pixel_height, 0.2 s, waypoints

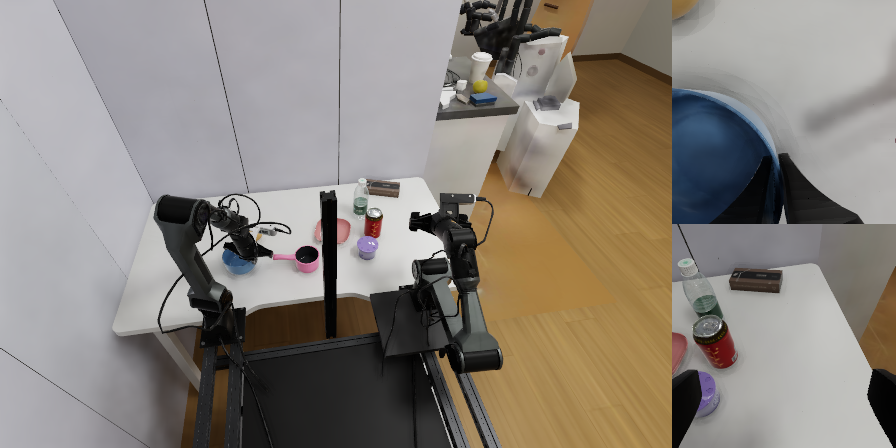R 281 689 721, 0 50 87, 100 5 -3, 106. L -279 916 747, 5 98 20, 97 0 -23, 5. Camera 963, 0 70 71, 100 0 0

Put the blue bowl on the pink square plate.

L253255071500501500495
